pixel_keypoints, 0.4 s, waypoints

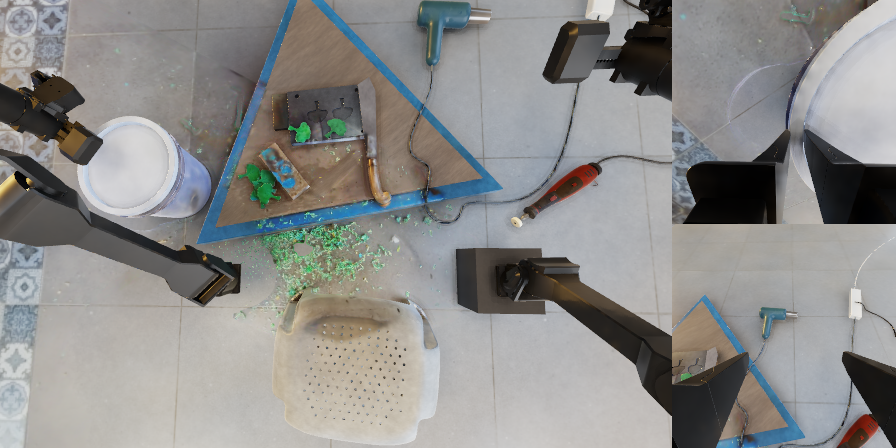R 351 -250 400, 1 -68 73, 100 -3 -4, 86. L -527 -175 631, 5 11 99, 83 55 -10, 10. Camera 797, -5 -10 -99

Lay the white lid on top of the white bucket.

R832261500720226500801220499 L192337501262386499244367502
